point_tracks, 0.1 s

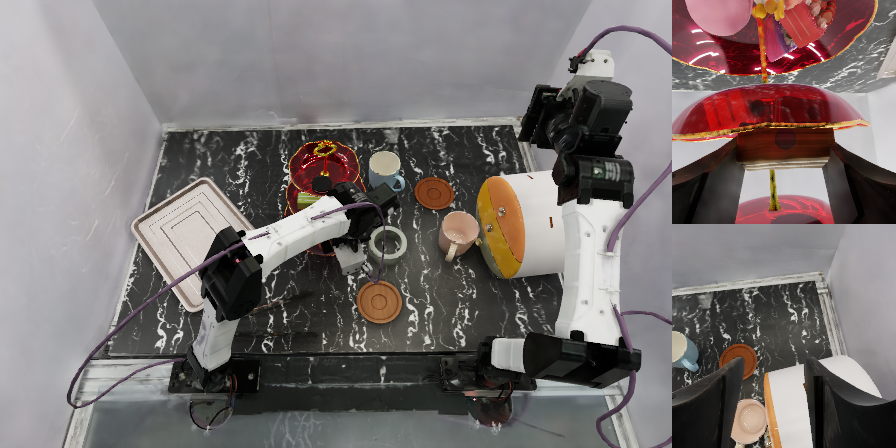R 380 -194 745, 13 -65 74, 99 10 -9, 48. L -17 -28 951, -25 3 97, -91 33 -24, 55. Camera 965, -3 -50 -86
0: (560.3, 152.7, 0.656)
1: (523.1, 117.2, 0.749)
2: (561.5, 120.2, 0.742)
10: (342.1, 208.8, 0.834)
11: (314.0, 217.3, 0.942)
12: (343.2, 207.2, 0.960)

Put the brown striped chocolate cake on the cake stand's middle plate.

0: (560.4, 152.6, 0.656)
1: (523.1, 117.2, 0.748)
2: (561.3, 120.2, 0.743)
10: (341.1, 207.3, 0.839)
11: (321.3, 215.0, 0.951)
12: (334.5, 210.6, 0.960)
